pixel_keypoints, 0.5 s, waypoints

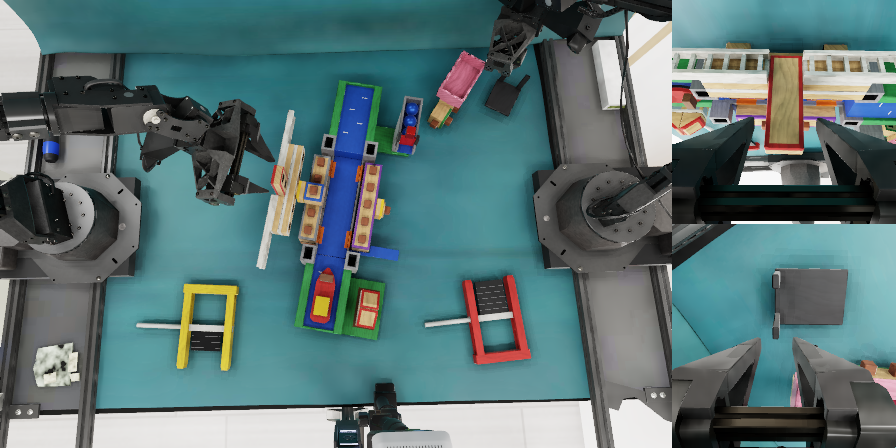R 324 -307 802, 21 30 93, -47 87 -17, 23. L -118 -82 678, 50 28 82, 17 -96 22, 47. Camera 800, 0 -21 -98

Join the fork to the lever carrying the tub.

R677207542671264535664286536 L370375500431393501422455499
